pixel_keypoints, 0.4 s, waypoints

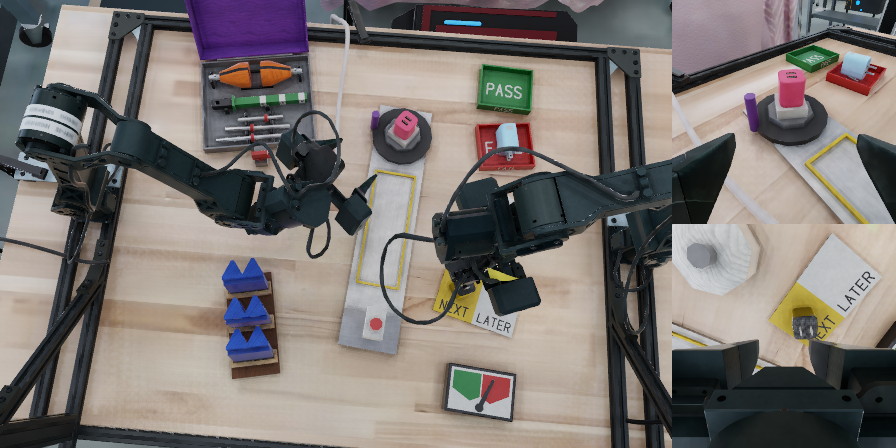R 218 49 856, -4 27 96, 27 93 -25, 42. L 28 -101 933, 69 -50 52, 67 72 -19, 79. Camera 964, 0 -26 -97

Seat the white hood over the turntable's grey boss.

R674515494640519494652573495 L464459500539442499496374501
